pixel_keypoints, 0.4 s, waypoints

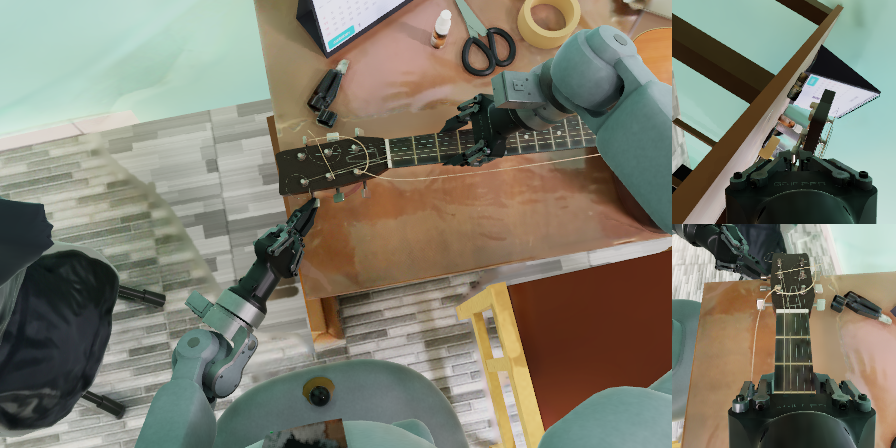R 165 -114 1184, -49 23 84, -11 -97 20, 45. L -37 -30 1224, 54 -81 23, -42 -49 -77, 9. Camera 1245, 0 -20 -98

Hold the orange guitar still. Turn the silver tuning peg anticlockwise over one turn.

R661348500611413501605361499 L434565500471461495483482504
